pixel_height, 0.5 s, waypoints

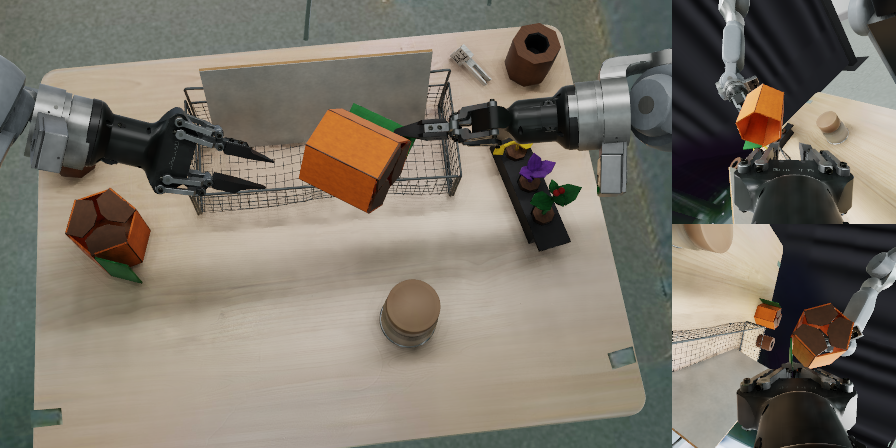R 77 837 402, -97 24 1, -23 -93 -27, 2. L -84 831 351, 91 40 -7, -32 60 -73, 30. Camera 1077, 0 94 33, 100 0 0

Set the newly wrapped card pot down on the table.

R394142239502490508498 L260173246500500500501
